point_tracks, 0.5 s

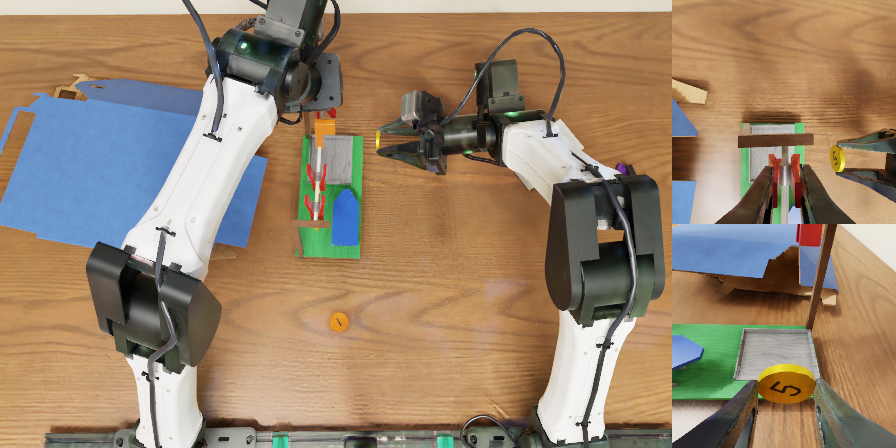R 77 -129 878, -93 3 36, 7 -96 28, 33. L -26 -185 780, 21 -14 97, 98 -4 -22, 16. Camera 883, 0 -32 -95
0: (463.8, 134.3, 0.834)
1: (384.9, 157.1, 0.870)
2: (386.5, 125.9, 0.885)
10: (292.3, 81.7, 0.664)
11: (329.9, 89.5, 0.776)
12: (304.4, 91.8, 0.784)

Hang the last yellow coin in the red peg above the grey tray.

0: (430.4, 118.8, 0.833)
1: (351.0, 140.1, 0.856)
2: (352.1, 113.0, 0.872)
10: (292.2, 81.7, 0.664)
11: (327.9, 89.7, 0.776)
12: (306.3, 91.6, 0.783)
